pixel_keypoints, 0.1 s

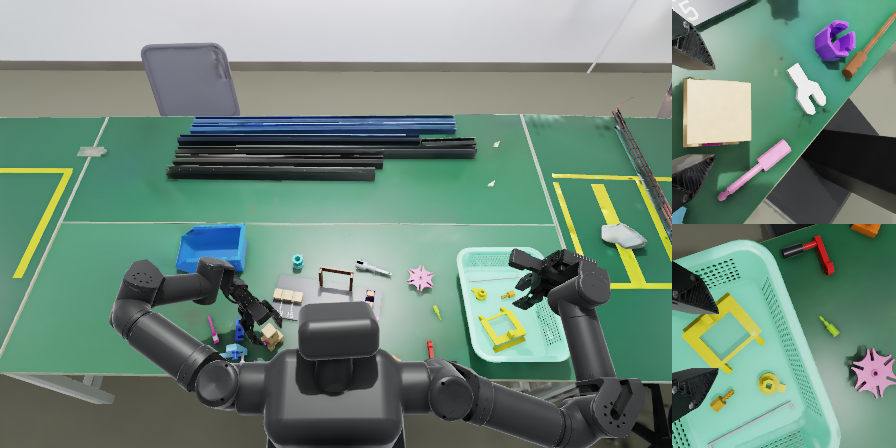R 547 212 1206, -16 48 86, 36 -79 50, 51. L -221 374 1358, 35 76 54, -71 59 -37, 77. Camera 1384, -1 -54 -84

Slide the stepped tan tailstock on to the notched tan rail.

R705584500680619502683592498 L421634505424686503448653506
